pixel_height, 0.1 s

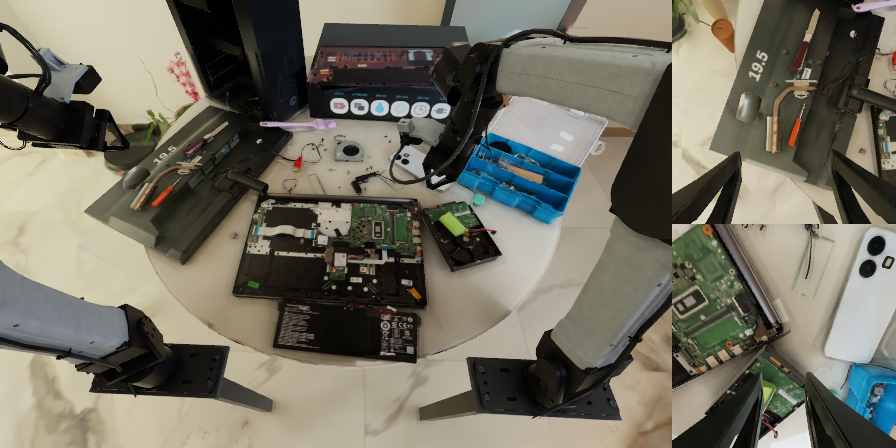R 188 455 424, -12 99 9, 52 -1 85, 36. L -416 347 420, 6 87 49, 99 0 -13, 71. Camera 556, -2 82 57, 100 3 0

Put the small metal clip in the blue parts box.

R417177110506502507499 L102142209500500500499
